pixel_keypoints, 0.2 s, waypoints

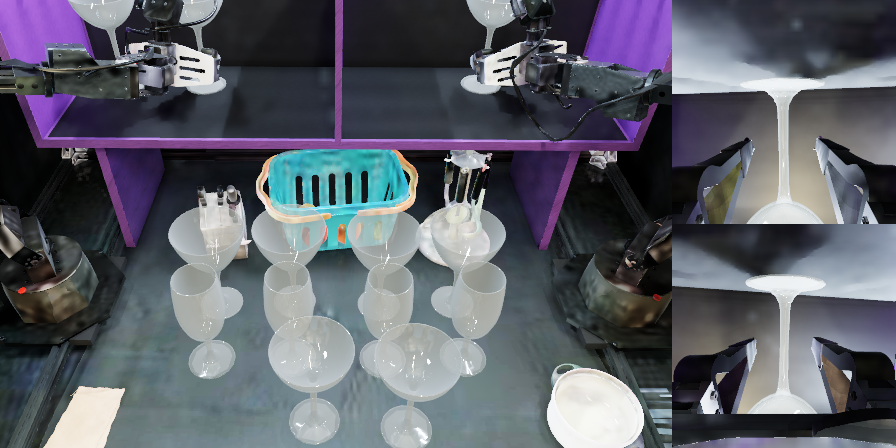R 267 -292 995, -33 -40 86, -94 24 -25, 52. L -237 -288 992, 25 -41 88, -96 -19 19, 52. Camera 745, 1 -75 -66

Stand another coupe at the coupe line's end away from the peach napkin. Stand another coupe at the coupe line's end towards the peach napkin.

R692262509657243503643247513 L331266508358247504375250511
